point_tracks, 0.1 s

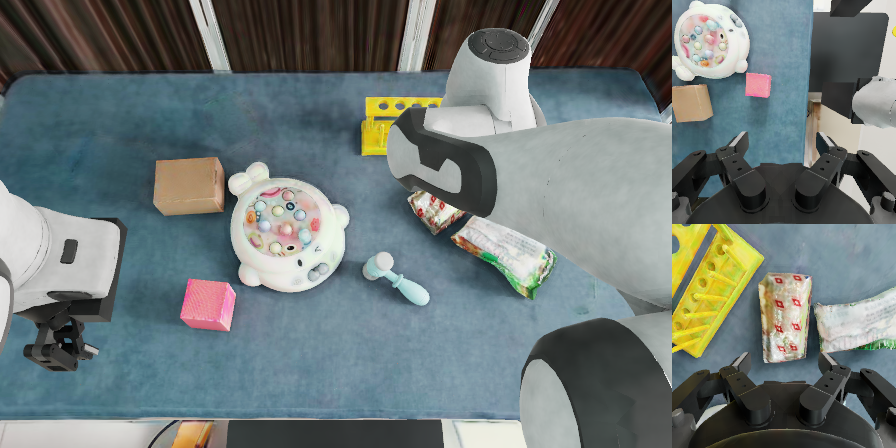R 188 -72 862, 1 41 91, 61 72 -33, 85. L -277 100 570, -1 42 91, 1 91 -42, 85. Camera 862, -1 -41 -91
0: (458.8, 144.9, 0.753)
1: (423.8, 162.5, 0.880)
2: (464.6, 204.3, 0.845)
10: (40.4, 277.6, 0.461)
11: (86.4, 357.2, 0.548)
12: (104.2, 267.8, 0.592)

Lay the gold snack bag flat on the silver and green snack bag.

0: (458.1, 146.6, 0.758)
1: (423.4, 164.0, 0.885)
2: (464.1, 205.5, 0.850)
